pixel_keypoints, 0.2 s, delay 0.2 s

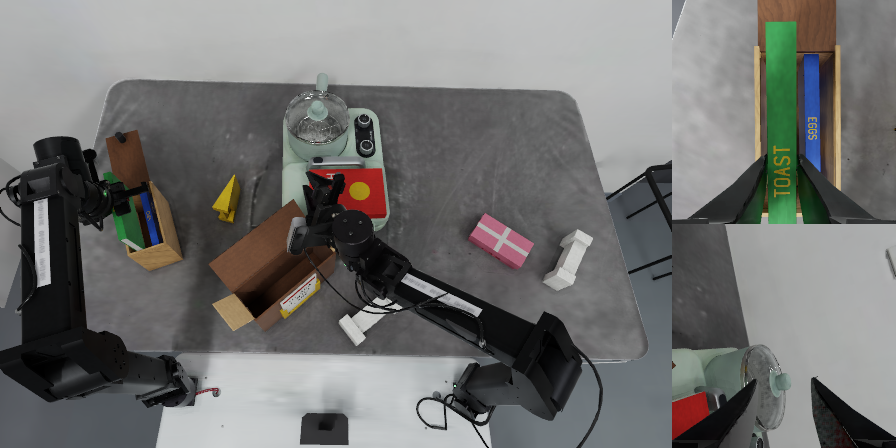R -50 -79 755, -48 -71 51, 25 -67 -70, 30. L -439 -32 797, -16 7 98, 93 -32 18, 15. Camera 941, 4 -39 -92

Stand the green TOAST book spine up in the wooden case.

R504506500471454503477421497 L256461511288475507278479511
